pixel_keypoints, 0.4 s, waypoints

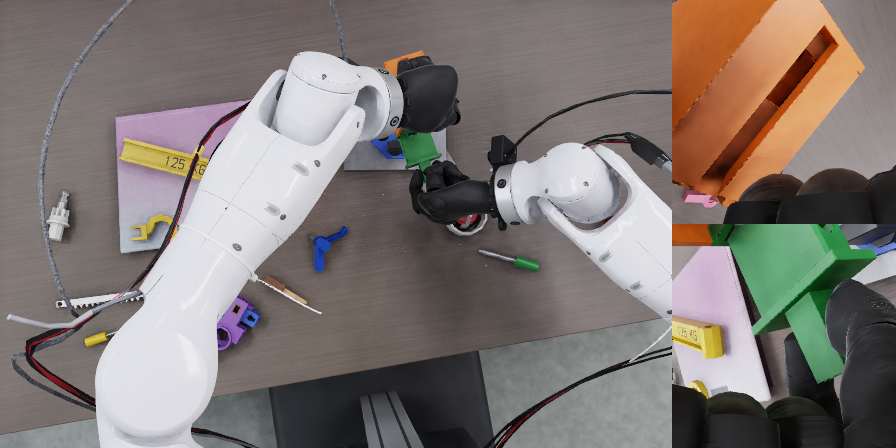R 133 -74 1033, -13 -30 94, 95 -32 3, 13, tips 16 -130 191, 16 -157 187, -3 -123 118, 10 -123 107, 23 -120 99. L 106 -171 933, -7 -12 99, 95 -31 3, 52, tips -35 109 200, -30 173 200, -27 122 116, -12 121 111, 6 120 104. Camera 1167, 0 -8 -100

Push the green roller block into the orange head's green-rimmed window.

R612455501583427501596420500t500500500i500500500l500500500 L597299500589303499568314501t499500500i499501500
